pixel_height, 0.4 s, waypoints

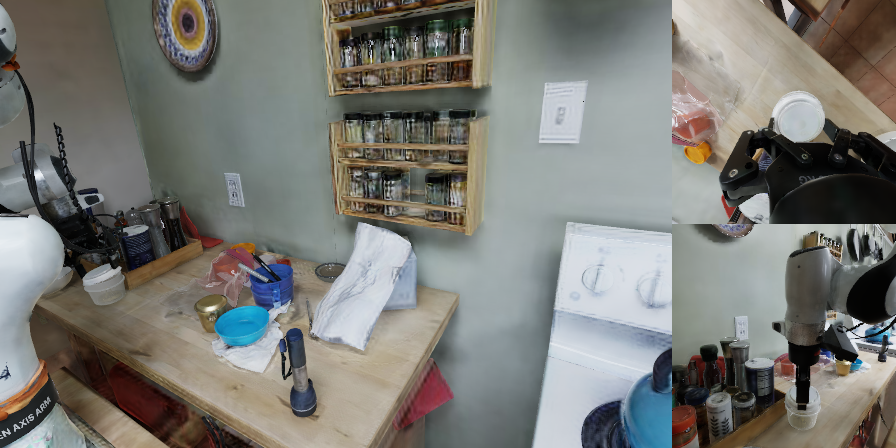R -660 428 904, 20 98 1, -98 20 -6, 86. Camera 508, -3 35 94, 100 8 0

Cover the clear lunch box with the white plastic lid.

R102274076499498520460
